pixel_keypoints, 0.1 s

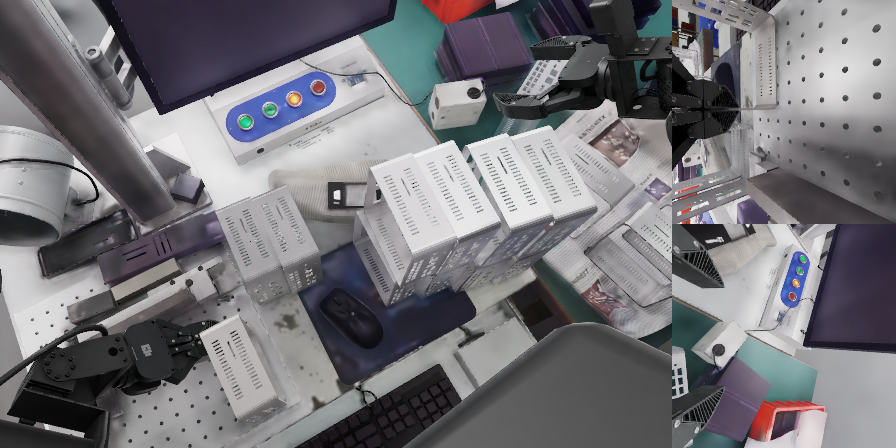R 268 -237 785, -62 -23 75, 61 -74 28, 108. L -167 165 738, 62 -5 79, -48 -81 33, 3. Camera 811, 0 -38 -93

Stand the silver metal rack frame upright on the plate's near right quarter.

L315697501381643508396691494
